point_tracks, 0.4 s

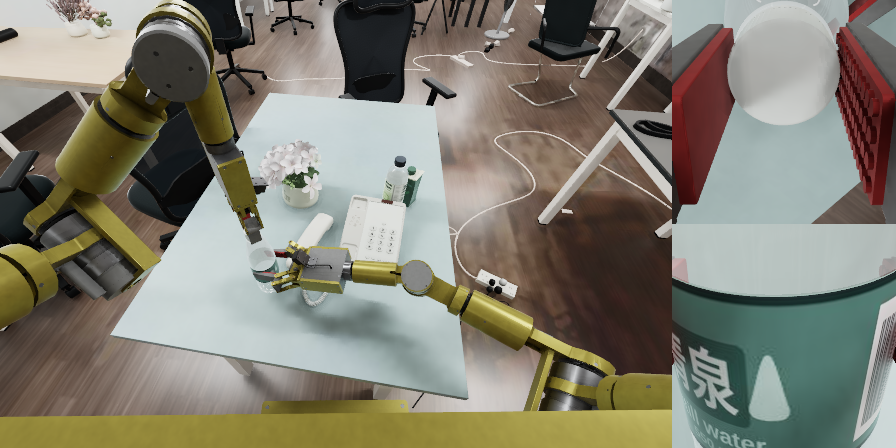R -168 94 686, -94 -2 33, 24 -75 62, 54. L -172 13 588, 0 64 77, 54 64 -54, 30. Base. Head 0 50. Camera 685, 0 -65 -76
0: (311.4, 267.7, 0.646)
1: (258.6, 277.5, 0.663)
2: (270.7, 251.4, 0.709)
10: (235.3, 186.3, 0.496)
11: (255.9, 238.7, 0.575)
12: (246.3, 222.4, 0.602)
base: (0.000, 0.000, 0.000)
head: (0.000, 0.873)

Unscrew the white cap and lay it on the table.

0: (311.7, 268.5, 0.647)
1: (262.5, 270.5, 0.677)
2: (267.9, 259.2, 0.697)
10: (235.7, 185.8, 0.497)
11: (255.9, 231.1, 0.587)
12: (246.7, 229.3, 0.590)
